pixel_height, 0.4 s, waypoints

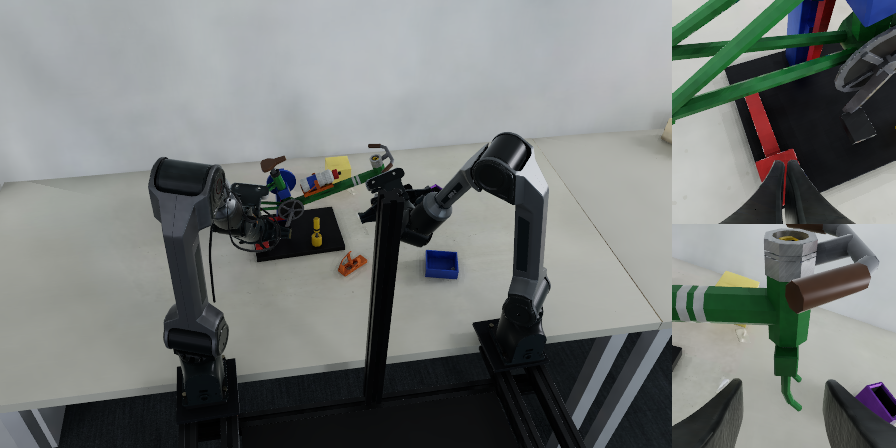R 132 862 1086, -13 35 93, 93 -28 24, 44. L -155 918 1016, 12 74 66, 98 0 -18, 0. Camera 1000, 1 66 75, 100 -2 0

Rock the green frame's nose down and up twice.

R388193140502501501499 L260232083500500500500
